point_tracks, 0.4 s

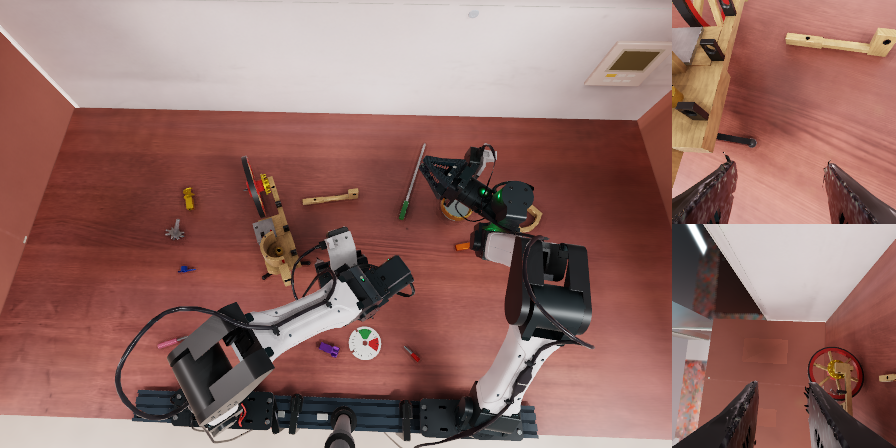R 191 -124 845, -81 -56 15, -5 33 94, 29. L -8 76 863, -31 -35 89, 93 -29 21, 51. Camera 934, -1 -38 -93
0: (476.5, 196.4, 0.827)
1: (430.1, 159.2, 0.822)
2: (423.9, 170.2, 0.868)
10: (351.1, 286.6, 0.757)
11: (347.5, 254.3, 0.870)
12: (316.4, 264.5, 0.855)

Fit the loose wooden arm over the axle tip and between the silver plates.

0: (476.6, 196.4, 0.827)
1: (430.3, 159.1, 0.822)
2: (424.0, 170.3, 0.869)
10: (365.8, 247.5, 0.774)
11: (365.5, 227.7, 0.893)
12: (334.6, 234.1, 0.881)
